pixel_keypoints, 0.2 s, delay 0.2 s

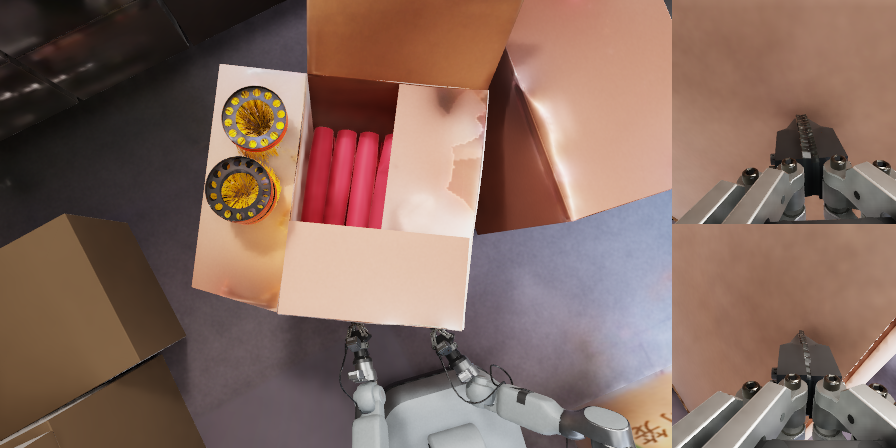R 329 336 1356, -50 -77 40, 74 -62 -27, 0. L 63 309 1349, -15 -88 45, 87 -34 -37, 0. Camera 1794, 0 -8 -100

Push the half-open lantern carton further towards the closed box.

R608685503586643503591639503 L522681506519630506514632505
